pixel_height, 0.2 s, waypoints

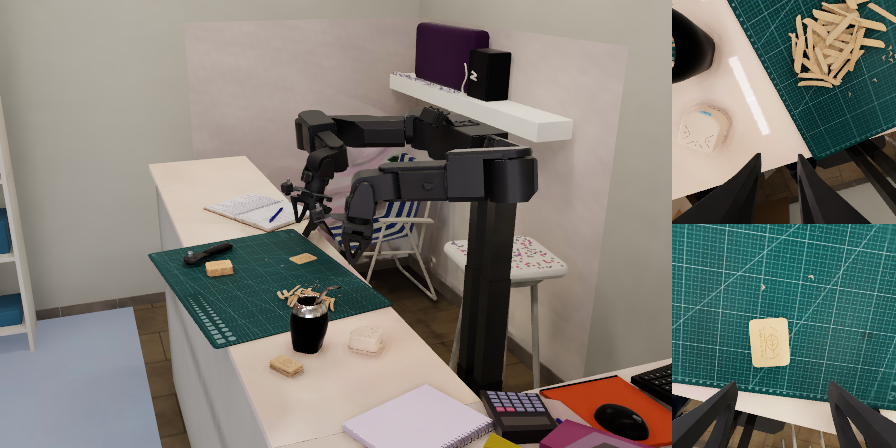R -84 671 1850, -25 95 -17, -58 -1 81, 70. L 37 618 1475, -14 99 1, 3 0 100, 28. Camera 772, 0 34 94, 100 0 0

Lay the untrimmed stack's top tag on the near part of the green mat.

done
